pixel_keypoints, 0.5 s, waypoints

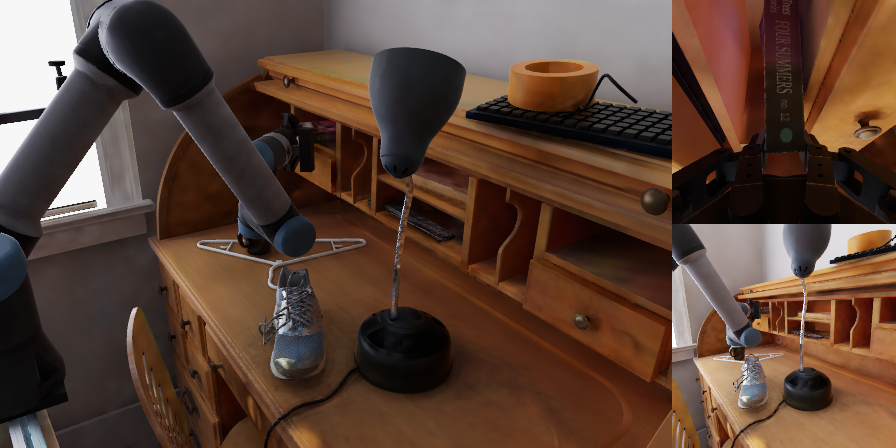R -89 -207 1319, 25 -32 91, 2 94 33, 27. Camera 622, 0 -91 -41

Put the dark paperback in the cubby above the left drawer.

R445385500461349498462389502
